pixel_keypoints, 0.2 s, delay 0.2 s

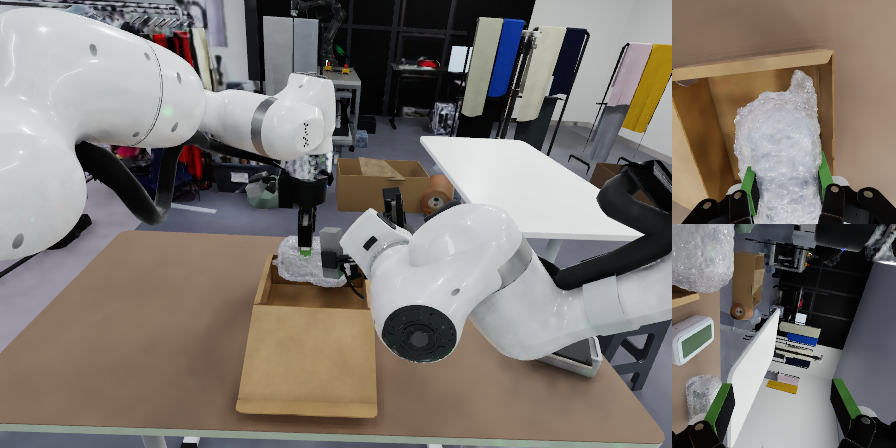R 102 -2 678, 7 -31 95, -13 -95 -30, 88. L -63 51 807, -6 88 48, 1 -48 88, 51. Camera 588, 5 -87 -48

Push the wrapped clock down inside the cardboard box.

R587517559578545541574461572 L471498539471563514470575559
